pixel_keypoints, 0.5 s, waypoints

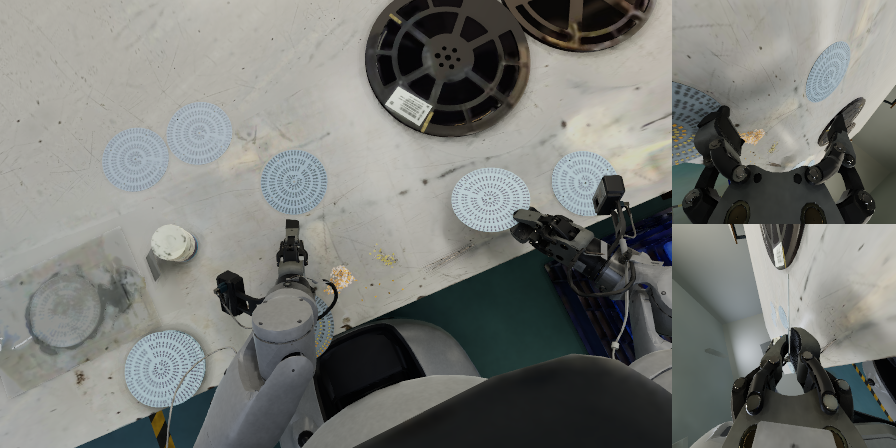R 303 -14 763, -70 -52 49, 25 47 85, 2. L -71 55 811, -3 -39 92, -6 -92 -40, 120. Camera 859, 0 -16 -99

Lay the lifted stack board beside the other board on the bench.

R764575539706500555705508547 L456593510456485508464593509
